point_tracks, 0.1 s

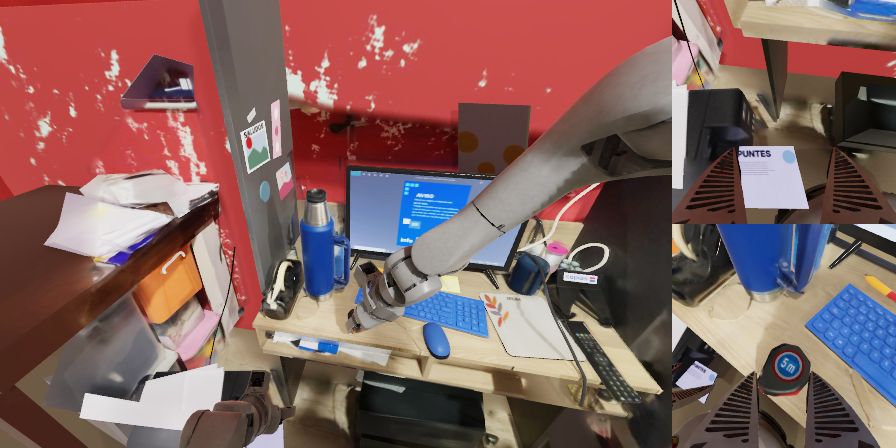R 66 269 734, -18 55 81, 89 -25 37, 66. L -184 531 775, 2 50 87, 100 1 -3, 119. Base. Camera 657, -1 -85 -53
0: (373.6, 310.3, 0.636)
1: (346.5, 329.7, 0.718)
2: (373.8, 317.4, 0.750)
10: (260.6, 414.3, 0.671)
11: (295.8, 410.4, 0.773)
12: (247.6, 408.8, 0.777)
base: (0.000, 0.000, 0.000)

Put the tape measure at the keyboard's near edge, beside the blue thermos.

0: (378.0, 308.8, 0.632)
1: (356.8, 324.9, 0.722)
2: (371.2, 318.7, 0.738)
